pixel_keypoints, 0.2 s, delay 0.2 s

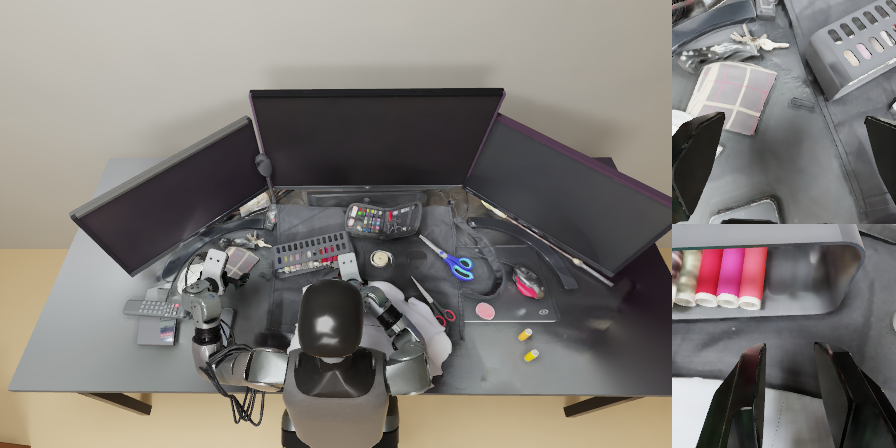R 33 142 1183, -11 -29 95, 98 -17 6, 25. L -280 128 1070, 30 -25 92, 94 26 -23, 82. Camera 1130, -1 -55 -83

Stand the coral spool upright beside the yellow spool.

R510598503499569501511567500 L372597500416579499381561501
